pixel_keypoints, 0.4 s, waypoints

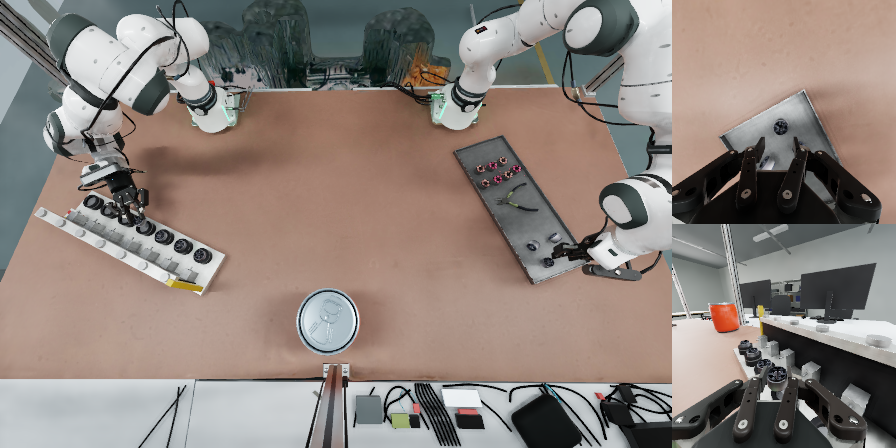R -700 -19 913, 45 89 -8, -89 44 -13, 35. L 747 107 856, 3 34 94, -99 -14 8, 50. Camera 943, -2 -33 -94

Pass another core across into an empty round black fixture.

R290454516305497513300500518 L757539507711549506736555506
